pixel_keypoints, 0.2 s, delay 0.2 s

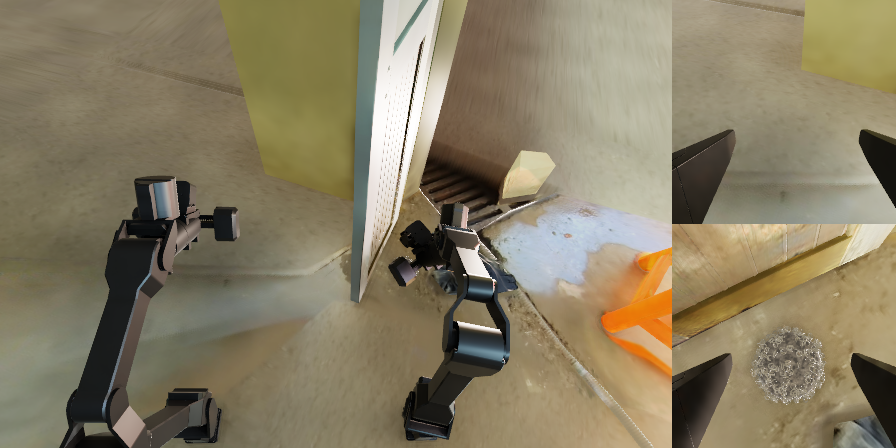R 190 90 954, -33 17 93, 79 -49 37, 86. L -277 -20 749, -1 -29 96, 100 2 2, 86. Camera 908, 1 -56 -83

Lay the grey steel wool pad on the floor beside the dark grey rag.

done
